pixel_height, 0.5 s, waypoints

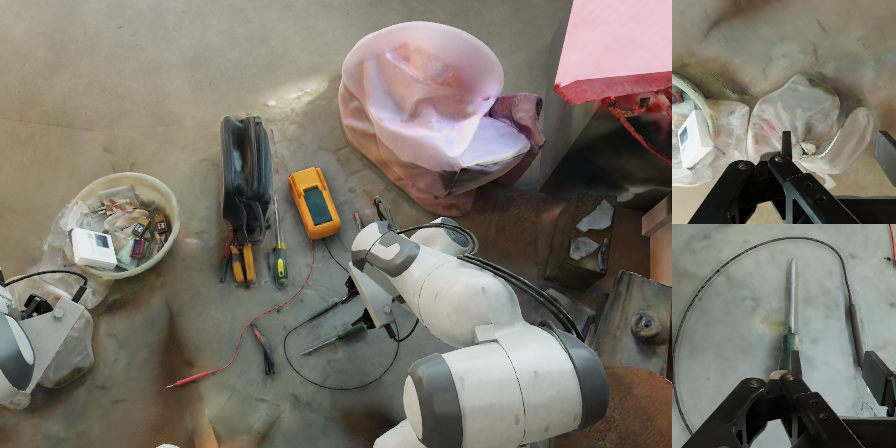R 34 1235 327, -53 82 -21, -43 -5 90, 49. L -504 973 198, -9 99 4, -42 0 -91, 63. Camera 1315, 0 92 40, 100 0 0

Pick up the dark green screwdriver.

R368316081496504499501 L036346341500500500499
